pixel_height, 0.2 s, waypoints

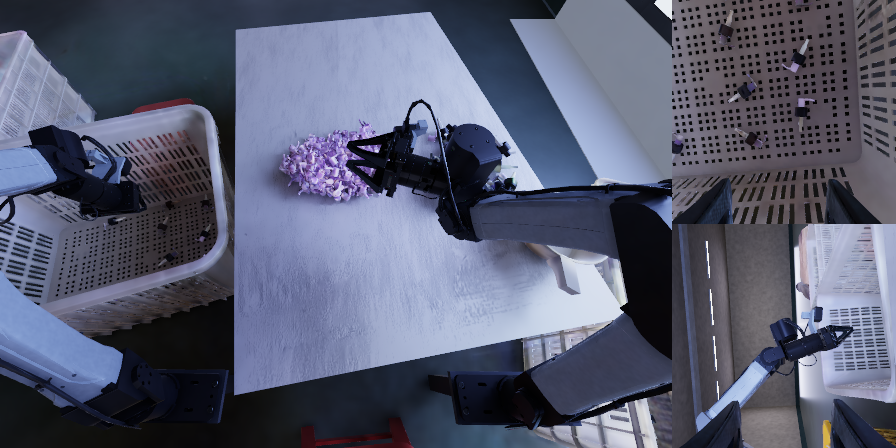R 34 372 334, -94 1 35, 0 100 -2, 45. L -501 561 339, -15 95 29, 98 10 18, 46. Camera 572, 0 89 46, 100 0 0

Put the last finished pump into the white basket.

done
